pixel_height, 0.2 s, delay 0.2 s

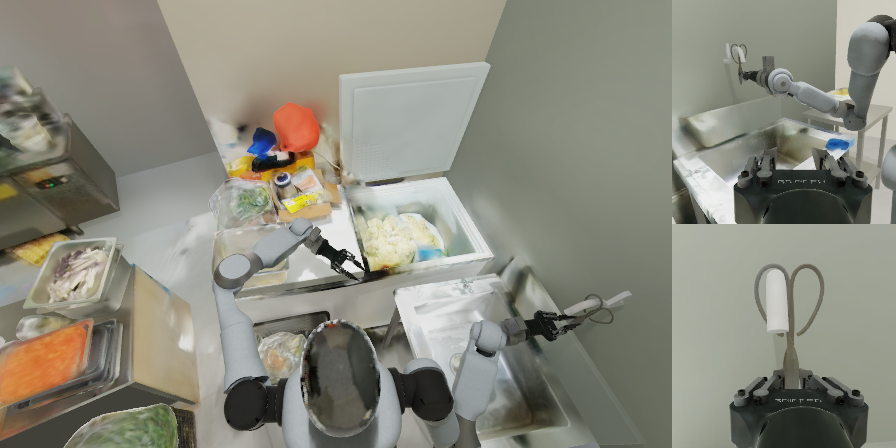R 756 915 325, 99 -8 12, 12 4 -99, 18. L 80 972 526, 81 19 -56, -58 5 -81, 46. Camera 1183, -1 78 62, 100 1 0

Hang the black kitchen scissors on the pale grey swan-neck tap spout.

R578317263513500512482 L361274210500500500501
